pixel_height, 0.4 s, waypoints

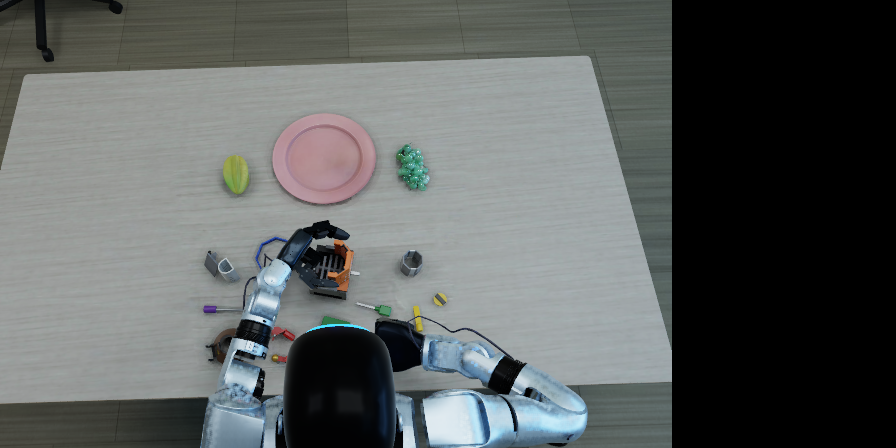R 85 990 152, 2 100 -6, -99 1 -17, 88, tips -53 32 118, -58 134 126, -62 41 42. L -5 957 322, 95 25 -19, 19 1 98, 87, tips 13 34 133, 15 135 131, 45 43 58. Camera 1082, -1 92 38, 100 1 0

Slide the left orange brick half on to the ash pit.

R388348092500500500506t500501500i500500500 L330257130500500500506t500500500
